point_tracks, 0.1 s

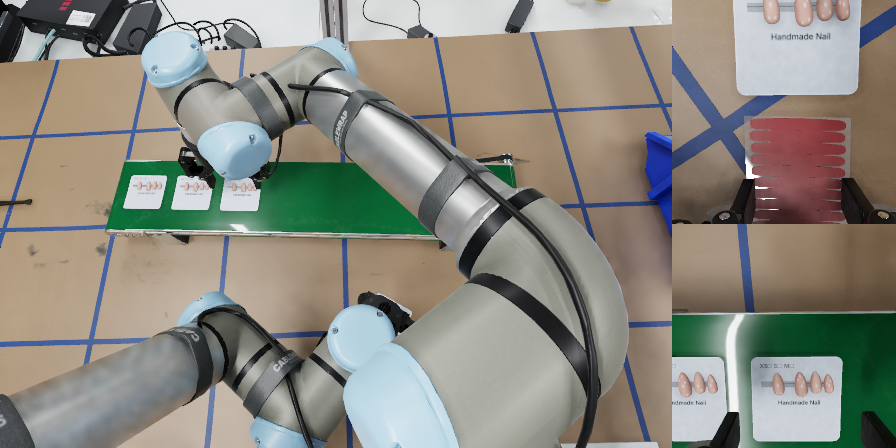R -187 -74 810, 5 40 91, 100 2 -6, 83. L 39 254 763, 5 41 91, 85 46 -25, 59. Camera 811, -5 -40 -91
0: (216.7, 148.1, 0.700)
1: (209.2, 183.7, 0.813)
2: (263.2, 184.6, 0.806)
10: (358.1, 360.1, 0.653)
11: (378.1, 380.6, 0.753)
12: (338.9, 356.3, 0.773)

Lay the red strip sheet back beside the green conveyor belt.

0: (216.7, 148.0, 0.700)
1: (209.2, 183.7, 0.813)
2: (263.2, 184.6, 0.806)
10: (357.8, 359.8, 0.652)
11: (375.7, 378.9, 0.753)
12: (341.1, 357.5, 0.770)
